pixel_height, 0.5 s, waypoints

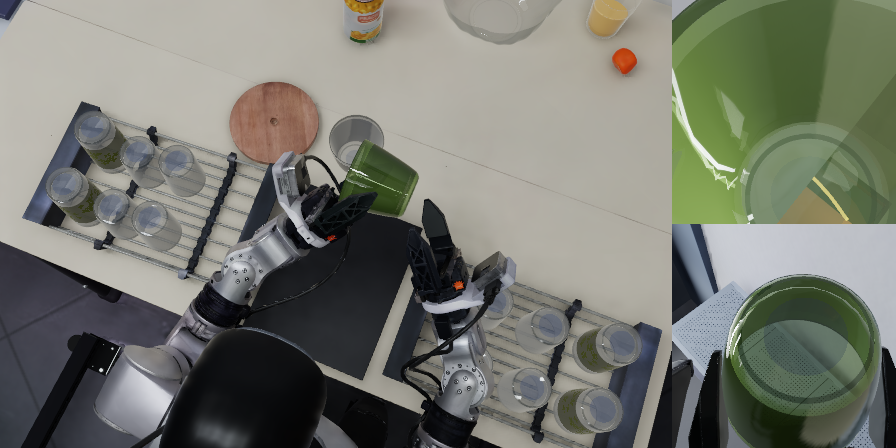R 101 770 242, -33 -60 73, 30 67 68, 77. L 46 749 283, 73 -63 27, -30 -64 -71, 74. Camera 1020, 0 95 30, 100 0 0

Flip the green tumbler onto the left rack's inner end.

R397190273500500500501 L377183270500500500459
